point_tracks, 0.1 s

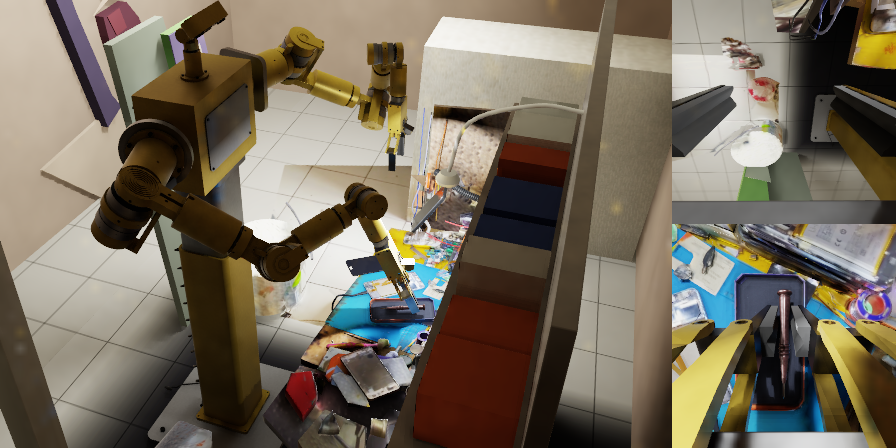R 206 213 1892, 41 75 51, 1 56 -83, 14. L 196 -194 2308, 3 83 56, -32 53 -78, 91. Camera 1290, 0 -83 -56
0: (396.7, 271.9, 1.830)
1: (412.8, 300.1, 1.906)
2: (414.0, 308.4, 1.878)
10: (397.1, 130.8, 2.241)
11: (391.9, 172.4, 2.265)
12: (400.7, 156.4, 2.351)

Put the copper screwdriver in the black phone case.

0: (396.9, 276.1, 1.843)
1: (413.0, 305.8, 1.912)
2: (413.7, 310.8, 1.896)
10: (397.1, 130.8, 2.241)
11: (391.8, 172.4, 2.265)
12: (400.7, 156.4, 2.351)
